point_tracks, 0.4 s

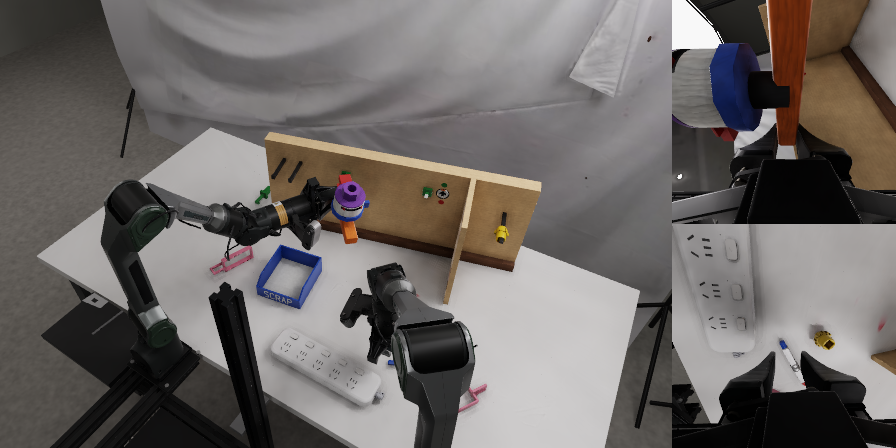R 111 251 1087, 10 67 73, 46 -68 57, 33. L 4 -62 1146, 88 -32 35, -12 55 82, 22. Camera 1018, 0 -71 -70
0: (387.7, 312.3, 0.999)
1: (383.9, 354.0, 1.072)
2: (394.0, 333.4, 1.102)
10: (288.5, 213.0, 1.104)
11: (336.8, 201.6, 1.163)
12: (339.2, 190.3, 1.128)

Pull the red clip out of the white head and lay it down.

0: (380.4, 301.1, 0.976)
1: (359.4, 335.3, 1.061)
2: (384.8, 321.1, 1.084)
10: (256.8, 228.8, 1.100)
11: (309.6, 222.7, 1.147)
12: (311.4, 218.9, 1.130)
